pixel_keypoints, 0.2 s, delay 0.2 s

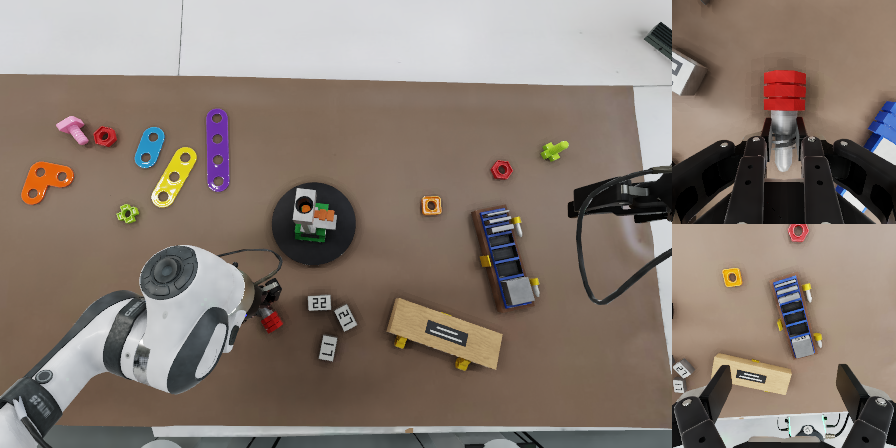R 358 -14 448, -3 16 99, 100 9 2, 88. L -157 180 714, 12 36 92, -83 54 -10, 24. Camera 765, 2 -16 -99

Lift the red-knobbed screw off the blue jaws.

L406613499415637498439613501
